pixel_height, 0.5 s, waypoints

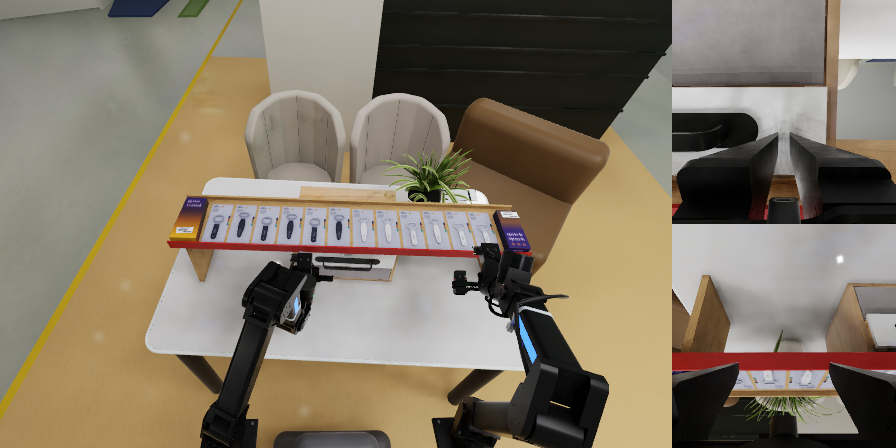R 395 797 469, 0 77 63, -100 -1 1, 82. L -64 937 614, 4 24 97, -100 0 5, 9. Camera 1095, 2 77 63, 100 -3 0

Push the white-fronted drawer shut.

R475280298499500500501 L308255162502500500499
